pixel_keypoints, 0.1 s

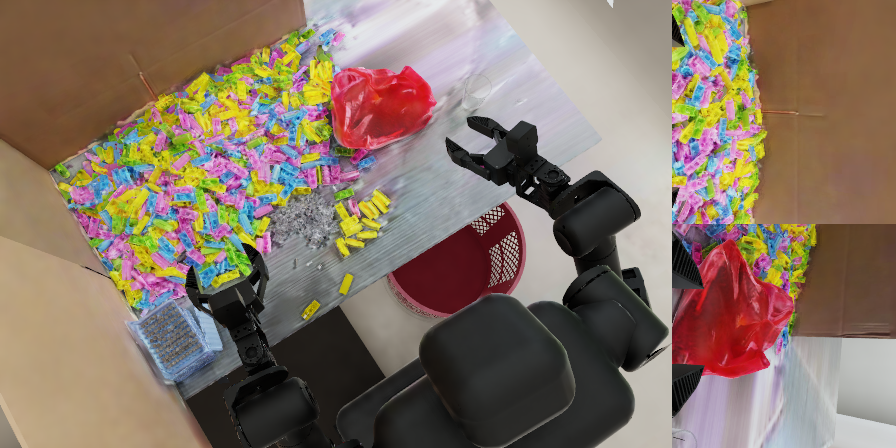R 249 -184 1220, -62 -52 59, 73 -66 17, 58. L -221 50 1120, -40 -76 52, 91 -41 9, 94. Camera 1326, -1 -26 -97

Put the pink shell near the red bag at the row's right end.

R650410514594388518619355517
